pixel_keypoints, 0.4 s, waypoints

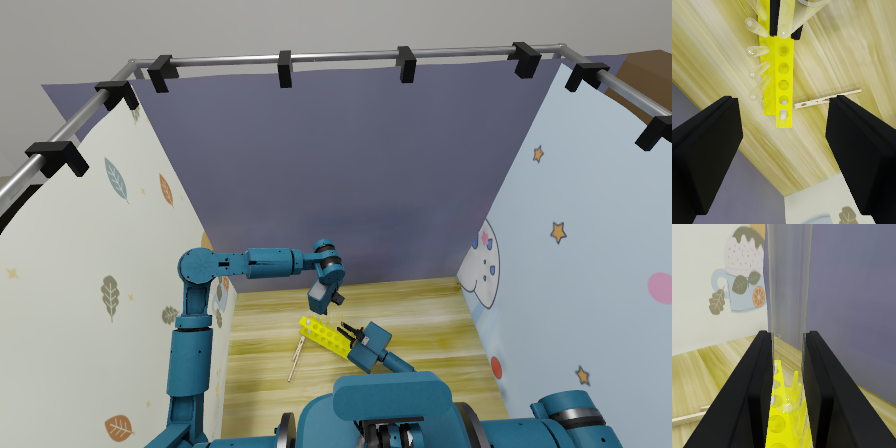R 22 359 1097, -80 -42 43, 59 -64 49, 14. L -27 265 1037, 2 68 73, -48 65 -59, 44. Camera 1258, -2 -68 -73

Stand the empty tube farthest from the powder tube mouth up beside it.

R532680507500656506504648502 L490591500486635497498607503
